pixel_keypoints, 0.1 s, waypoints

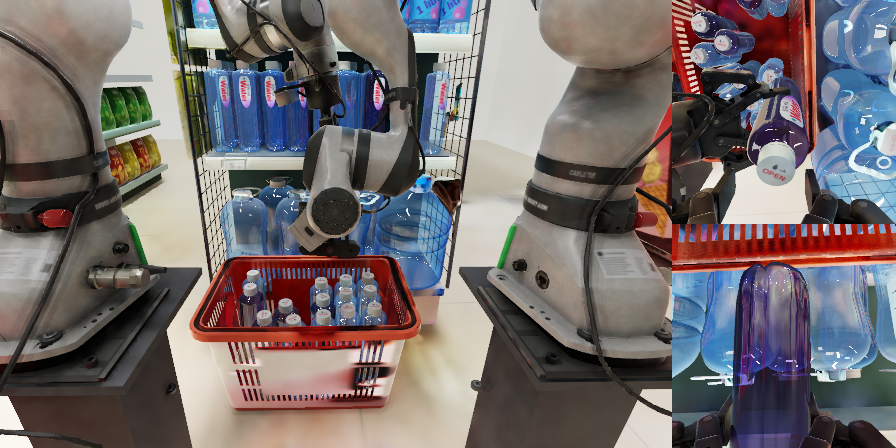R -16 -37 844, -4 -5 100, -100 -4 -4, 58. L 0 -149 785, 19 91 37, 6 -38 92, 61. Camera 735, 1 -92 -39

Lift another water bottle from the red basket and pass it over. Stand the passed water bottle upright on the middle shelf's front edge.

R496476497502476496487475498 L489321500501397496499407504
